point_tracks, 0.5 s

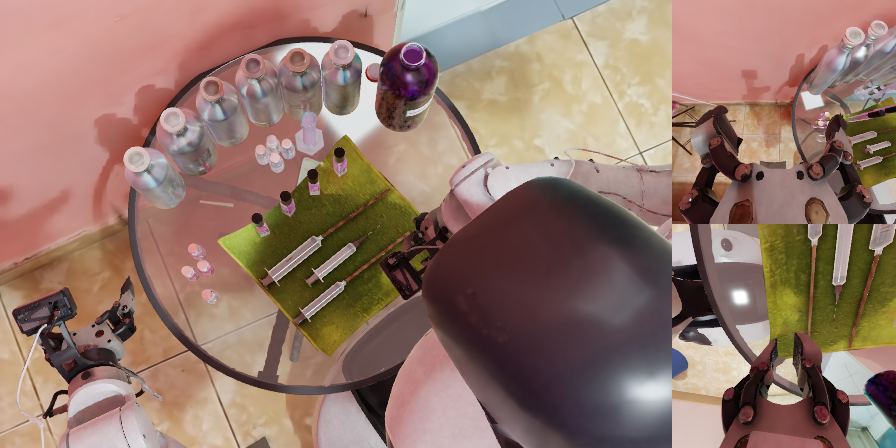R 137 48 1340, -30 36 88, -59 -80 13, 20. L -348 105 1155, -33 -65 68, 91 -41 5, 120. Camera 1389, 0 -16 -99
0: (452.9, 226.8, 1.234)
1: (429.0, 263.9, 1.337)
2: (413.9, 243.7, 1.343)
10: (95.9, 366.5, 1.073)
11: (130.7, 278.8, 1.159)
12: (36.6, 320.9, 1.151)

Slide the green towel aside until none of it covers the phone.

0: (444.1, 236.6, 1.241)
1: (424.5, 271.1, 1.347)
2: (408.9, 251.7, 1.352)
